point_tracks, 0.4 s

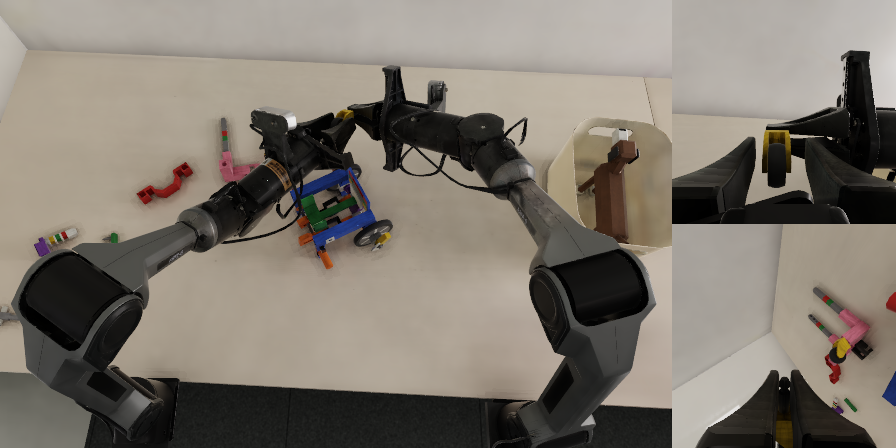R 35 -182 788, -73 -31 60, 6 85 52, 7. L 4 -158 762, 64 -63 44, 73 31 -61, 36. Camera 878, 0 -37 -93
0: (419.3, 126.8, 0.716)
1: (357.3, 104.4, 0.781)
2: (358.0, 120.6, 0.795)
10: (286.3, 167.9, 0.709)
11: (351.7, 127.0, 0.745)
12: (325.5, 120.6, 0.779)

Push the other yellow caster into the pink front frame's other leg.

0: (419.3, 126.8, 0.716)
1: (357.4, 106.6, 0.783)
2: (357.9, 118.6, 0.793)
10: (286.3, 167.9, 0.710)
11: (351.5, 127.3, 0.747)
12: (324.6, 121.1, 0.782)
